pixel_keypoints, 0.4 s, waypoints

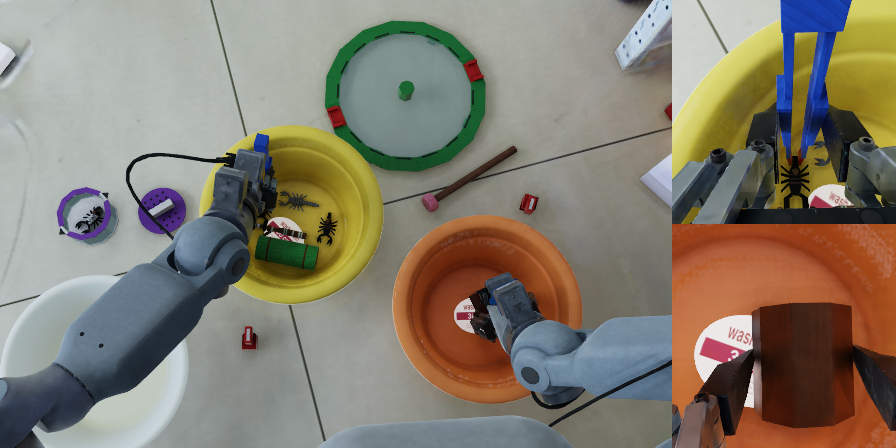R 270 137 1418, -4 -14 99, 91 -42 -2, 65. L -119 -92 1378, 16 -44 88, 98 21 -7, 25. Camera 1433, 0 -23 -97

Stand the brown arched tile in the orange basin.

R676647500633638500685602500 L410459489437416490418410490
